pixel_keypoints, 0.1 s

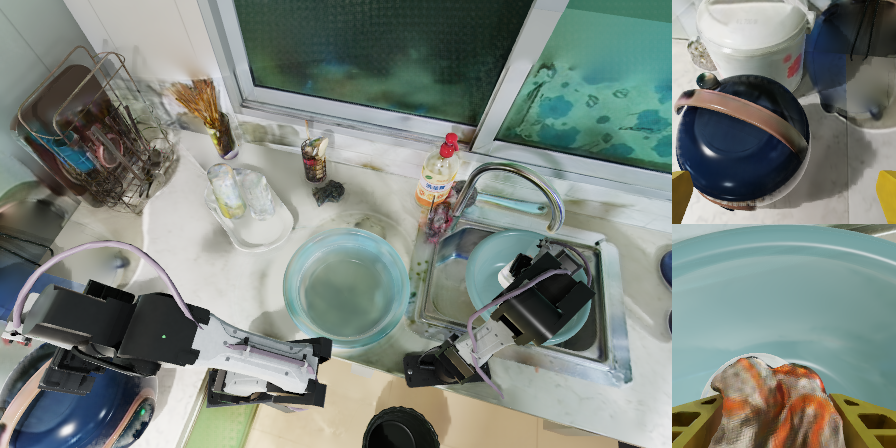R 530 116 1027, 38 -17 91, 85 45 -27, 46. L -393 169 572, -79 20 58, 13 -87 48, 94. Camera 972, -1 -49 -87

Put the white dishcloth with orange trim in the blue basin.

R698584502690560496697566508 L275664500258611502221730498
